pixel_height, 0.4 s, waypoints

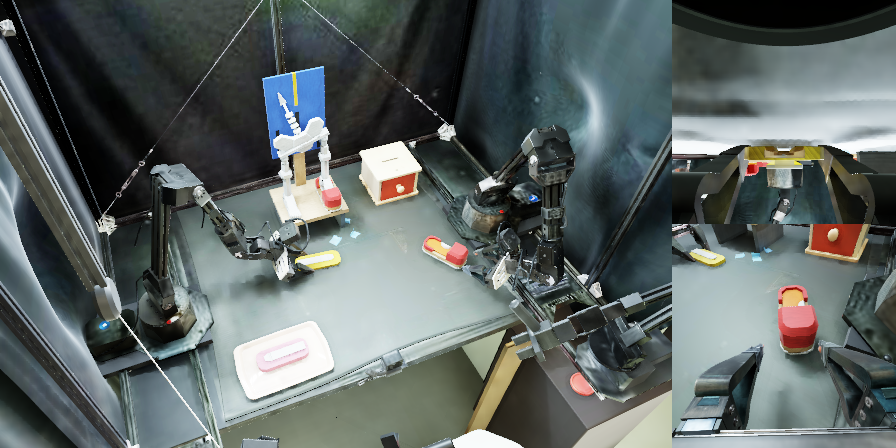R 367 1098 892, -73 39 57, 62 3 78, 60. L -84 1144 923, 79 57 22, -27 1 96, 51. Camera 1153, 0 73 68, 100 0 0

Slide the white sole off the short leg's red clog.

R472257062504499502499 L306263005499498502487
